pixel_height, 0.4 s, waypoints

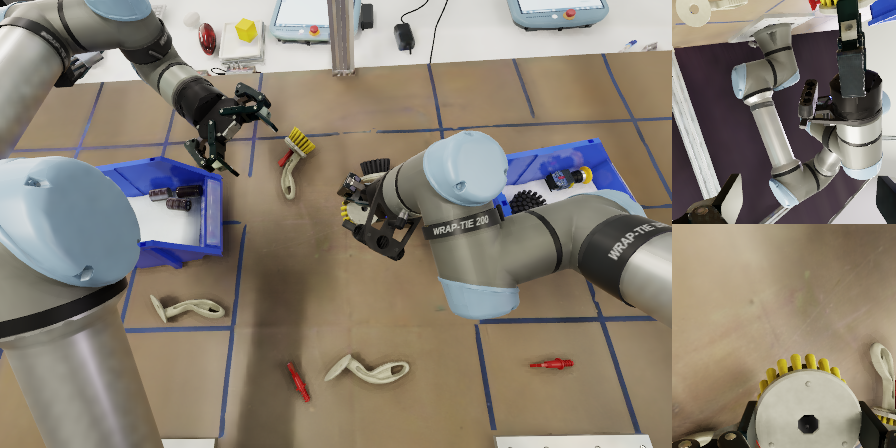R 20 557 281, -32 89 32, -84 -42 35, 67. L -148 414 312, 71 -1 -70, 68 -26 69, 90. Camera 687, -5 91 41, 100 6 0

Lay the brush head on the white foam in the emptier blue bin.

R318191228553504561459 L256152273500500500501
